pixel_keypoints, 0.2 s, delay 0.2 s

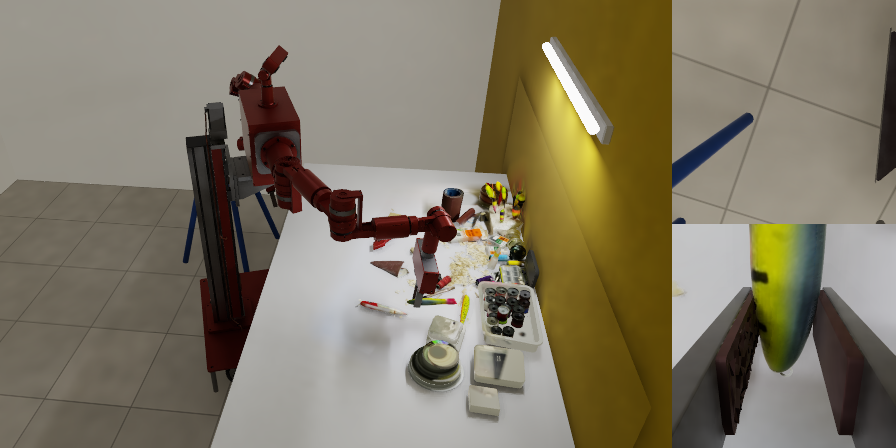R 239 226 1750, -10 83 55, 1 56 -83, 21. L -295 -118 2787, 17 79 59, 24 55 -80, 94. Base. Head -24 39. Camera 1259, 0 -83 -56

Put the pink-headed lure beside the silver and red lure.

R587565498578608495580618500 L432431500440472500436453500 B500500499 E500500
